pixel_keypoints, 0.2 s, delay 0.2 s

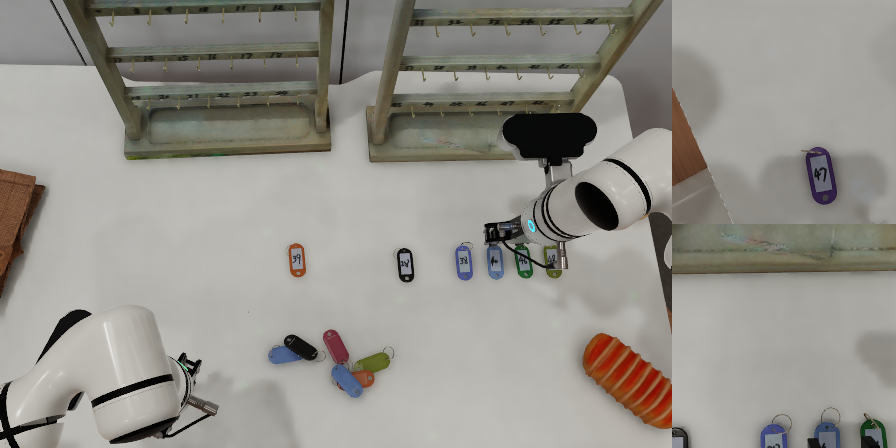R 227 20 855, -5 16 99, 100 -3 6, 31. L -185 205 760, -12 31 94, 38 -86 33, 36. Camera 866, 4 -36 -93

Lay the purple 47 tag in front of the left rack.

R702500500653523500686521500 L332754508350729507334805503
